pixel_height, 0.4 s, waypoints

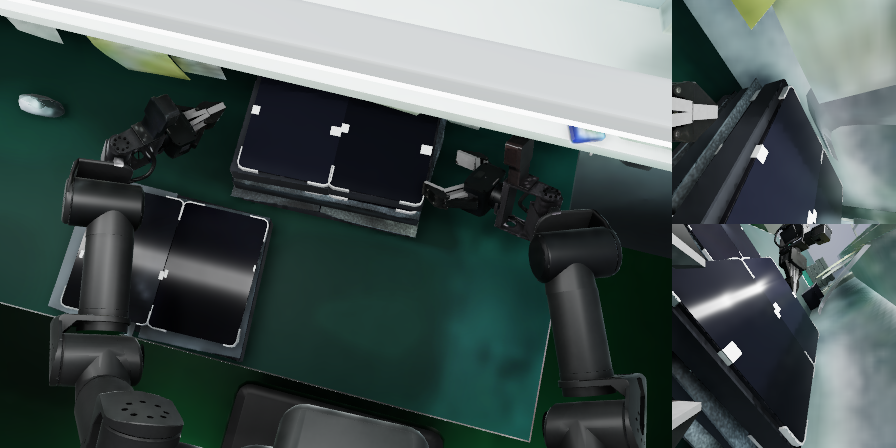R 174 1136 398, -79 34 51, 61 44 66, 107. L -222 1158 519, 70 42 58, 57 16 -80, 0. Camera 1300, 0 97 25, 100 0 0

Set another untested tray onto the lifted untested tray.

R426169155500499500500 L224113140498497501500
